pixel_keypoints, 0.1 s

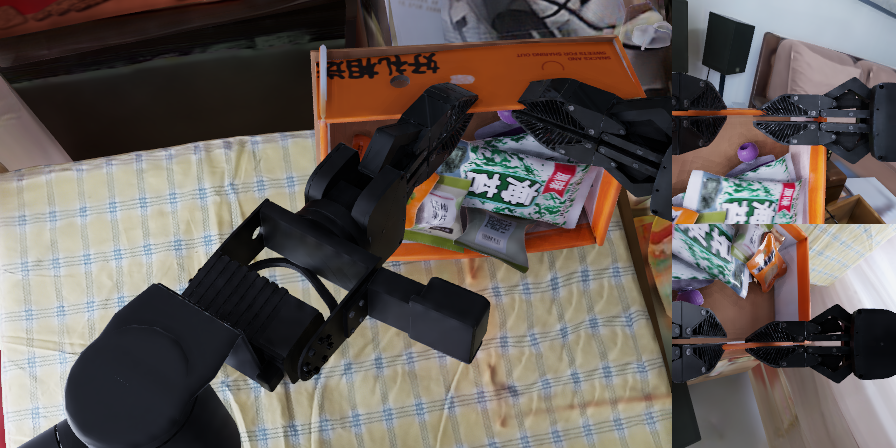R 152 -96 749, -85 -38 36, -3 -65 -76, 6. L 92 -92 748, 59 -63 51, 3 65 76, 6. Camera 915, 0 -27 -96

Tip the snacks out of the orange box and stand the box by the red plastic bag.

R848458505698370491702347495 L535533509622379491624356495
